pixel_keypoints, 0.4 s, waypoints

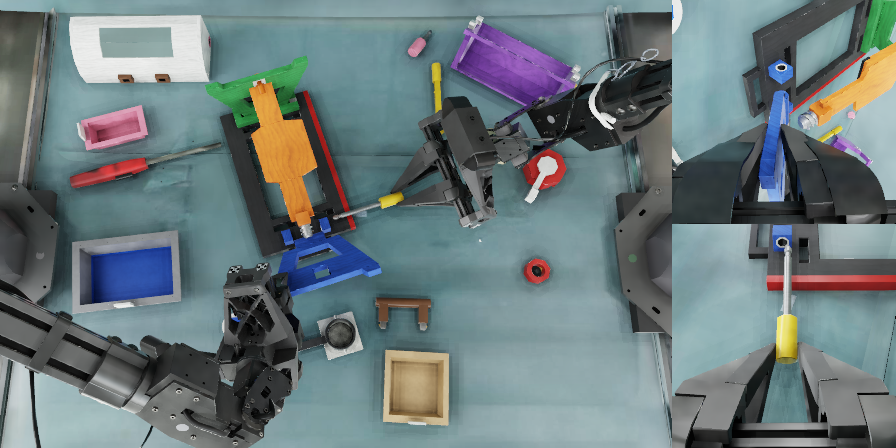R 92 -40 791, -80 41 44, -33 -91 26, 13. L -68 74 699, 9 -53 84, -21 -84 -51, 8. Camera 783, 0 -26 -97

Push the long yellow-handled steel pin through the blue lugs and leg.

R648394500570466502565446498 L423691519439576519443595513
